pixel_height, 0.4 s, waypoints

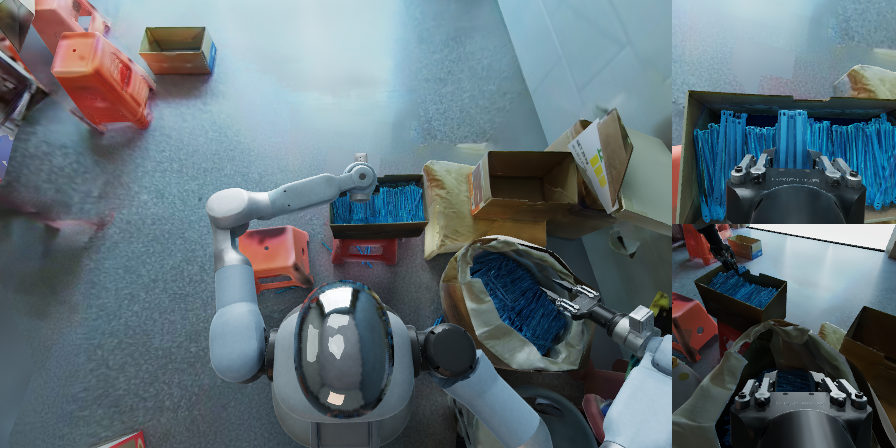R 590 978 120, -40 68 61, 83 0 55, 41. L 100 1132 466, 16 95 25, 99 -16 -3, 41. Camera 1677, -1 95 30, 100 1 0

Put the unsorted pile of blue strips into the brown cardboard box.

R549285699500500500501 L373192546501501500459
